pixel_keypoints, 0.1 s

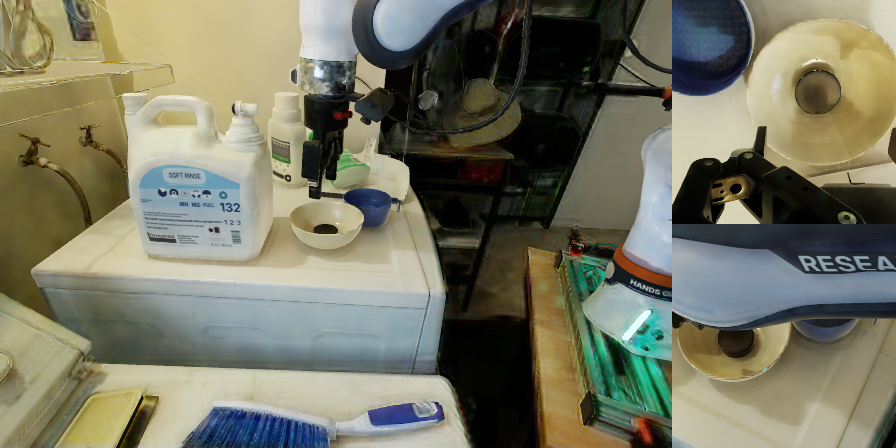R -23 -66 619, -5 86 50, -30 47 -83, 87. Camera 354, 4 -87 -49

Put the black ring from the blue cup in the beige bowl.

R492337485498424485481455481
